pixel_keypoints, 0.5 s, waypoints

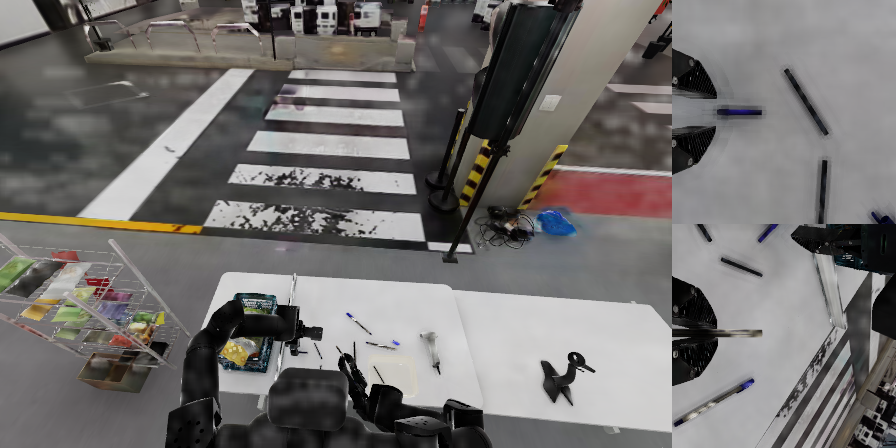R 37 579 1216, -26 -28 92, 82 -57 6, 8. L -182 571 1297, 0 70 71, -7 71 -70, 26. Camera 1377, 1 -70 -72

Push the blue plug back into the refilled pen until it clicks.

R517734501508702502510700500 L458670504460692508461681500
